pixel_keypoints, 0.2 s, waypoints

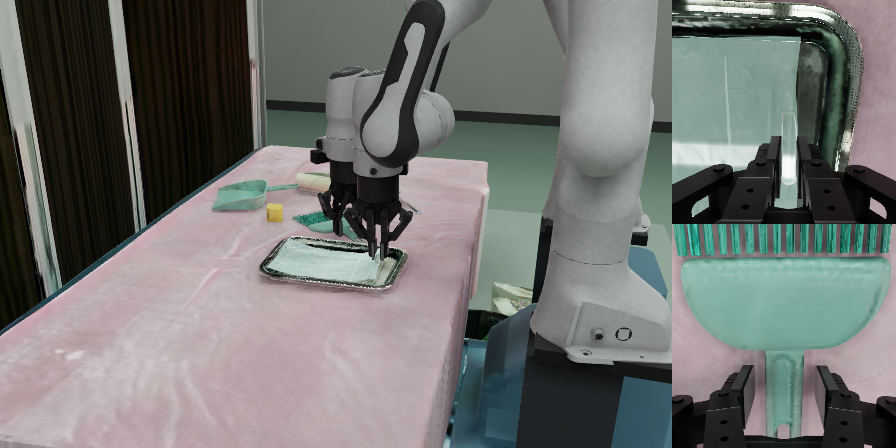R 25 3 1468, 1 92 38, 85 -21 48, 37. L 79 48 1280, 3 92 38, 97 6 -22, 9. Camera 582, -1 -92 -38

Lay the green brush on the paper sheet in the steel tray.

R511424500498507499524498501 L552452497555543498545541497
